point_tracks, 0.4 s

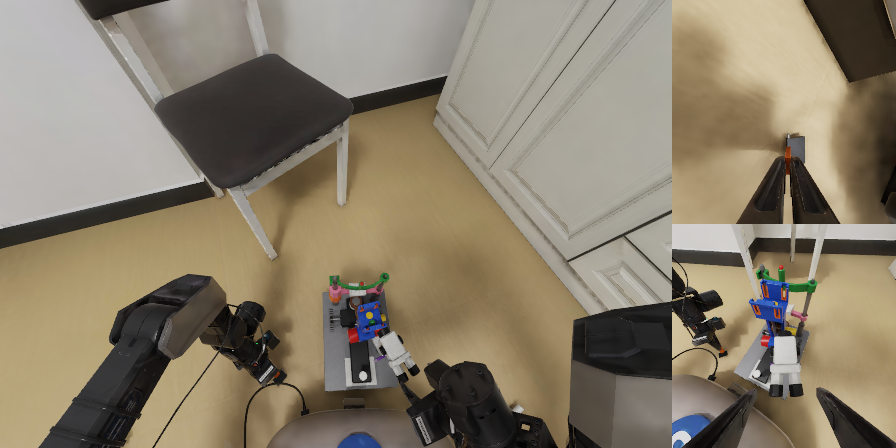R 146 269 442, -23 8 97, 89 -39 24, 57. L -172 398 681, 32 71 63, 69 29 -67, 5. Camera 823, 0 -51 -86
0: (470.8, 425.6, 0.325)
1: (401.5, 389.9, 0.433)
2: (436.9, 366.3, 0.451)
10: (248.6, 354.2, 0.606)
11: (274.8, 374.6, 0.673)
12: (270.1, 368.4, 0.689)

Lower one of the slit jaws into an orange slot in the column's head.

0: (470.7, 425.5, 0.325)
1: (401.4, 389.9, 0.433)
2: (437.0, 366.3, 0.451)
10: (243.8, 350.9, 0.577)
11: (271.8, 370.7, 0.647)
12: (267.9, 365.5, 0.661)
